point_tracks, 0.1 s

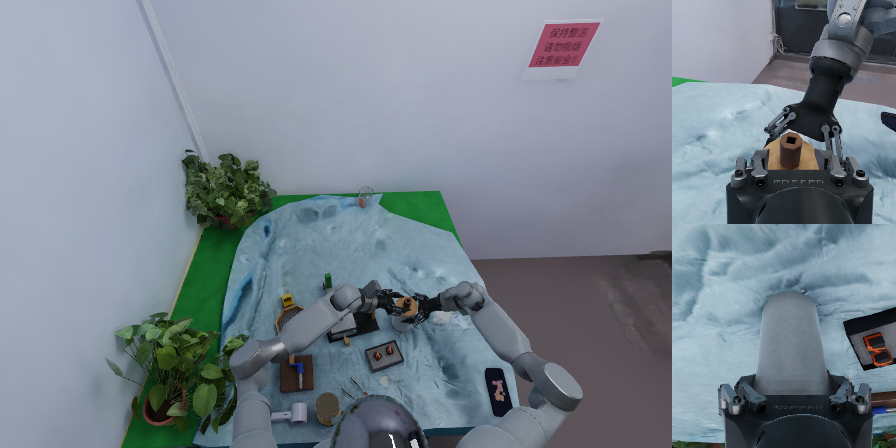R 269 351 1339, -68 37 64, -21 74 -64, 82. L 265 299 1272, 79 18 58, 31 70 -64, 56. Camera 1345, -2 -67 -75
0: (429.2, 305.7, 1.262)
1: (404.5, 300.6, 1.371)
2: (402.5, 323.8, 1.306)
10: (383.3, 301.5, 1.202)
11: (410.3, 311.7, 1.247)
12: (401.5, 294.5, 1.296)

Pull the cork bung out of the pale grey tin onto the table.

0: (429.5, 306.0, 1.262)
1: (404.6, 305.6, 1.359)
2: (403.4, 319.3, 1.320)
10: (385.0, 301.9, 1.206)
11: (411.8, 311.9, 1.252)
12: (403.1, 295.1, 1.300)
